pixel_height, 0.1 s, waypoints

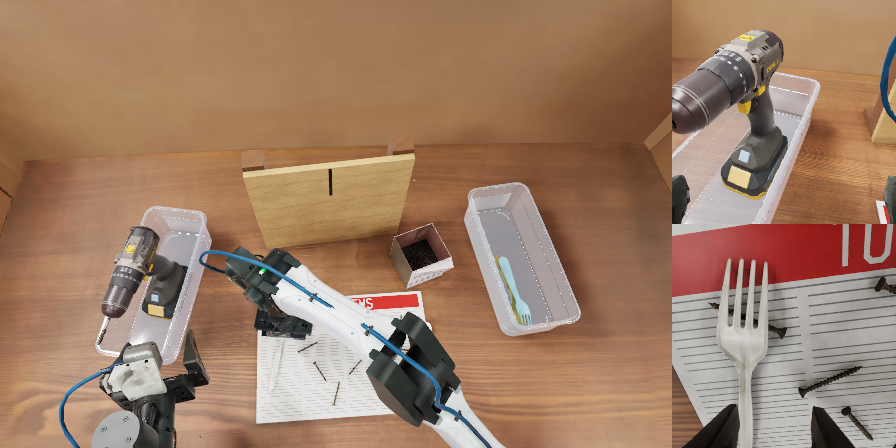R -98 874 231, -1 100 -10, 100 0 -9, 34. L -288 725 171, -20 25 95, 98 -2 21, 95. Camera 933, -1 88 47, 100 1 0

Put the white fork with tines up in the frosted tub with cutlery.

R279338049499506498501 L159345208500499500500
